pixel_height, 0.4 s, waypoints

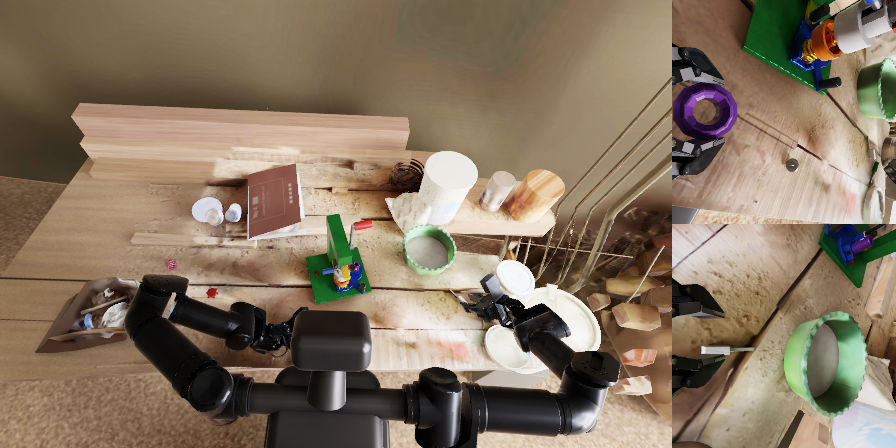R 492 1197 482, -38 76 52, 80 0 60, 39. L -53 1220 381, 61 71 35, 49 0 -87, 56. Camera 1276, 2 83 56, 100 -2 0

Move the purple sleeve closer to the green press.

R471304066499501500501 L316330048500495499486
